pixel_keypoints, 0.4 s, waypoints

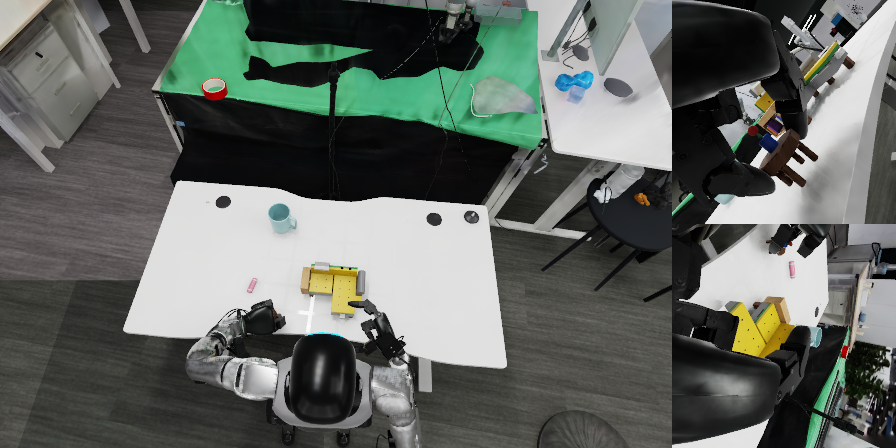R 37 276 1072, -100 -1 4, 2 -96 26, 102, tips -16 24 129, -18 143 127, -48 45 63. L -207 287 1243, 8 -18 98, -99 -12 6, 41, tips 5 -65 132, 4 -111 132, -40 -46 63. Camera 1255, 2 -51 -86

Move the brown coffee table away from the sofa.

R558653500 L425663508431637507438638508t500500500i500500500
